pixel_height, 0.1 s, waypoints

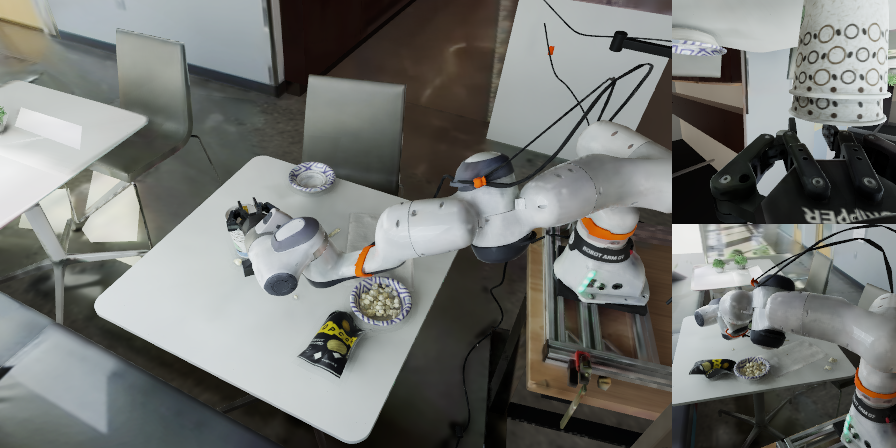R -234 844 1004, -34 16 92, -94 0 -35, 36. Camera 997, 0 67 74, 100 0 0

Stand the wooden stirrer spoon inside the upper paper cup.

R248198180491500496502
